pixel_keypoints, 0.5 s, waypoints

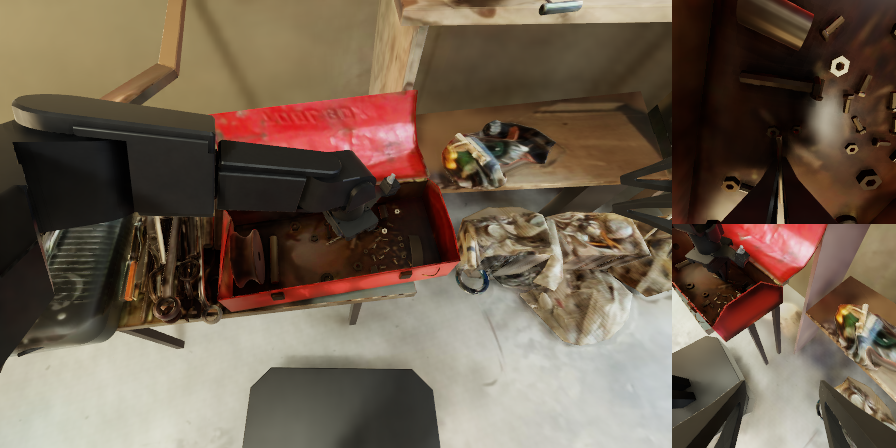R 394 -41 402, -63 -6 77, 57 -71 41, 56. L 19 16 592, -1 50 86, 51 74 -43, 3. Base. Camera 1367, 0 -50 -87

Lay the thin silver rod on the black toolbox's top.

R902452500785482502795429498 L516434412512501429507490425 B500500500
